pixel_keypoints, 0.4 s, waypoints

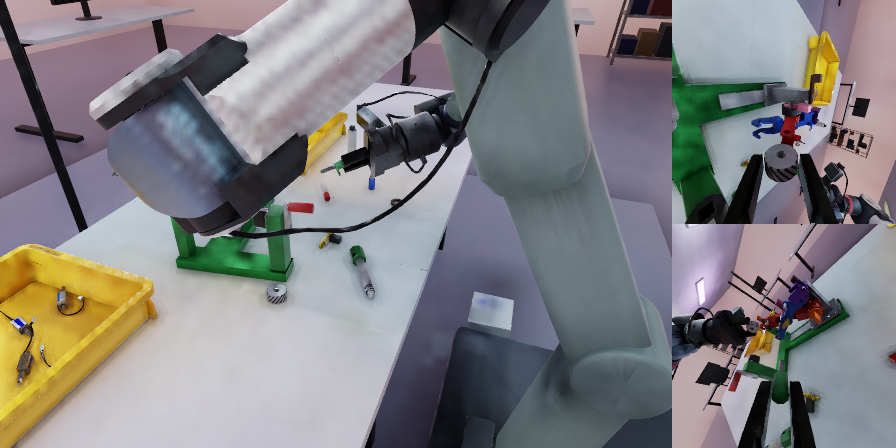R 20 -124 921, -93 36 -8, 6 34 94, 15. L -183 -97 819, 13 14 98, 13 -98 12, 36. Camera 538, -1 -84 -54

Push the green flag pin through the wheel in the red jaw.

R555371467497382471498395451 L375392500402413497401429503
